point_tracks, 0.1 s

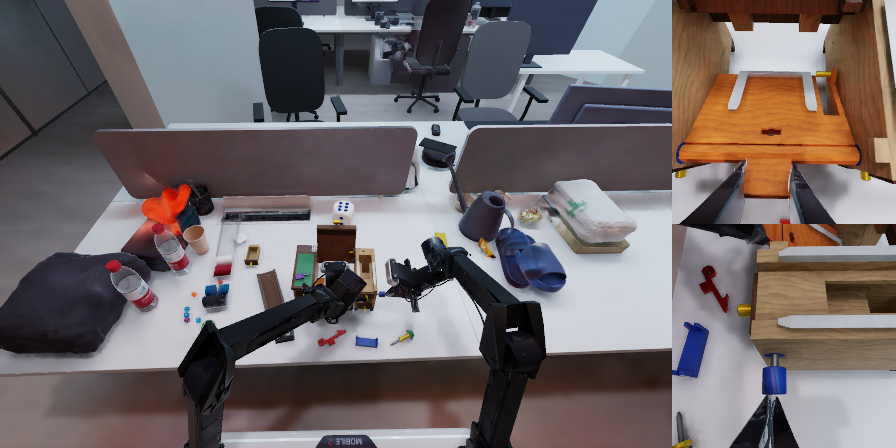R 161 208 865, -71 47 52, 3 -72 70, 0. L -2 210 849, 0 10 99, 100 2 0, 30. Camera 865, 1 -69 -72
0: (424.7, 278.5, 0.802)
1: (390.2, 296.5, 0.858)
2: (389.6, 290.5, 0.872)
10: (334.9, 302.4, 0.730)
11: (343.7, 295.7, 0.849)
12: (326.7, 295.4, 0.849)

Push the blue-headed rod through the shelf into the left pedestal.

0: (423.9, 278.5, 0.802)
1: (389.2, 296.2, 0.858)
2: (388.6, 290.3, 0.871)
10: (334.9, 302.4, 0.730)
11: (341.1, 295.6, 0.849)
12: (329.2, 295.4, 0.850)
